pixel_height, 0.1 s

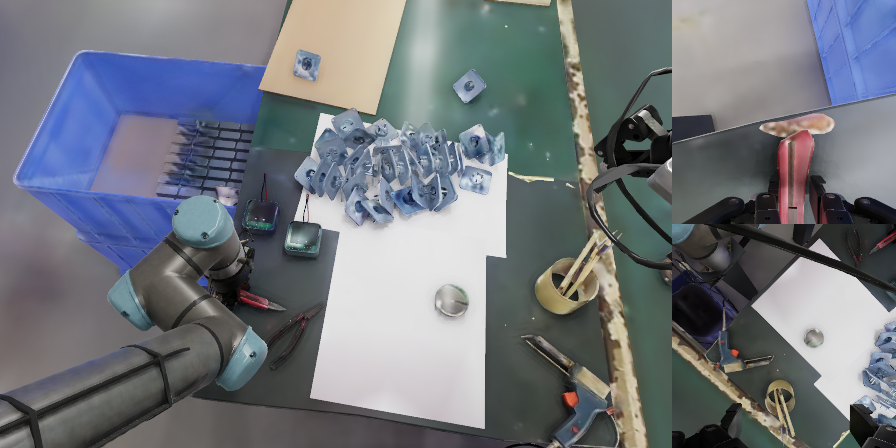R 306 425 219, 3 100 3, -59 -1 81, 87. L -187 881 291, -1 100 0, 35 0 93, 28. Camera 902, 0 89 45, 100 0 0

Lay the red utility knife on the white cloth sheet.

R637219477500500500501 L251290071500485500482
